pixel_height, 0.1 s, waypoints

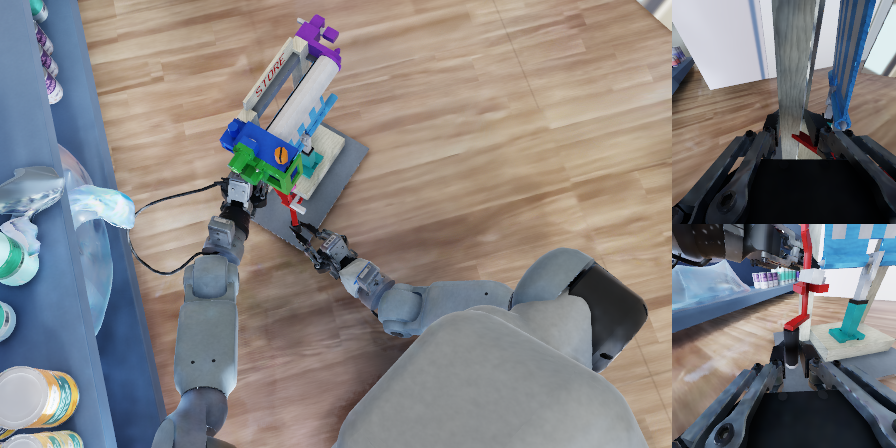R -84 1334 375, -73 24 65, 67 0 75, 19. L -157 1244 502, 23 25 94, 97 0 -24, 32. Camera 1433, 0 96 27, 100 0 0

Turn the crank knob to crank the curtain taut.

R303222100500501500481 L259155189499500501468
